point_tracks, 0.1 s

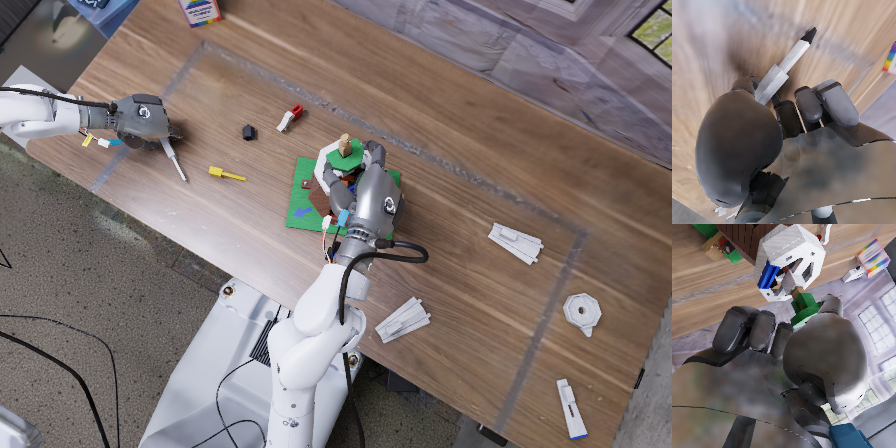R 19 -107 738, -37 -50 78, -87 48 -10, 59, tips -43 -133 239, -43 -207 241, -13 -152 139, 9 -147 136, 26 -157 126. L -407 -197 1012, -9 7 99, 86 -49 11, 26, tips -35 141 237, -34 174 237, -12 143 142, 9 141 144, 23 151 131. Camera 956, 0 -23 -97
0: (377.9, 192.9, 0.644)
1: (366.5, 151.5, 0.742)
2: (327.0, 172.8, 0.734)
3: (-0.043, -0.133, 0.239)
4: (-0.043, -0.207, 0.241)
5: (-0.013, -0.152, 0.139)
6: (0.009, -0.147, 0.136)
7: (0.026, -0.157, 0.126)
10: (146.6, 125.9, 0.893)
11: (173.2, 136.6, 1.015)
12: (155.5, 145.7, 1.010)
13: (-0.035, 0.141, 0.237)
14: (-0.034, 0.174, 0.237)
15: (-0.012, 0.143, 0.142)
16: (0.009, 0.141, 0.144)
17: (0.023, 0.151, 0.131)

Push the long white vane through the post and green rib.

0: (378.1, 193.0, 0.644)
1: (356.0, 157.2, 0.740)
2: (337.9, 167.0, 0.736)
10: (147.4, 126.3, 0.895)
11: (168.9, 139.5, 1.016)
12: (161.3, 143.4, 1.013)
13: (-0.032, 0.147, 0.234)
14: (-0.033, 0.169, 0.234)
15: (-0.012, 0.144, 0.142)
